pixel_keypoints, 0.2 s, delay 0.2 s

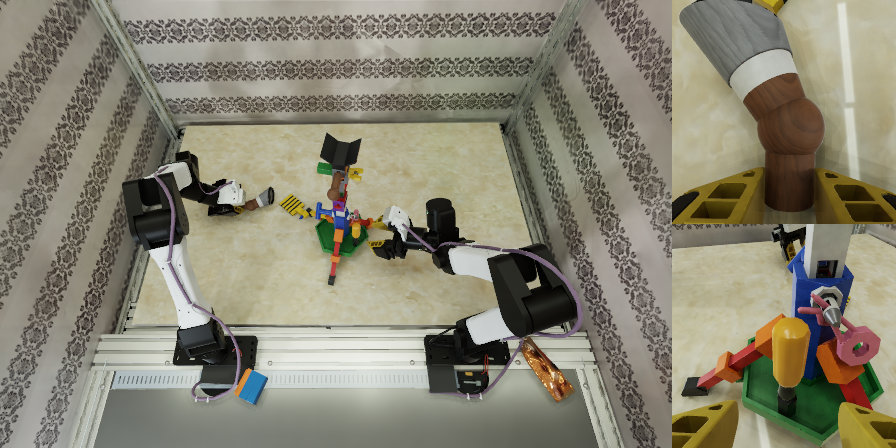R 101 28 954, -89 -7 46, 31 -83 46, 52. L -293 -58 1122, 62 22 75, -3 97 -25, 24. Camera 966, -2 -49 -87

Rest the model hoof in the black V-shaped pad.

R585523500535532502542501498 L365444475401467480402457475
